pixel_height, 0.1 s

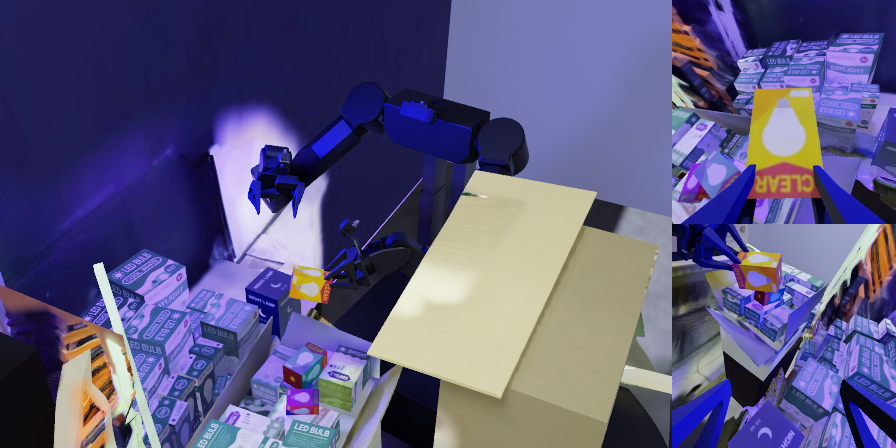R -141 1031 1560, 7 34 -94, -96 -23 -15, 84. L -21 1043 1316, -92 38 -10, -1 24 97, 37. Base. Camera 1427, 0 56 83, 100 0 0

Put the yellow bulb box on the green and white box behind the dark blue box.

R277213400500485507501 L322271391494515500494
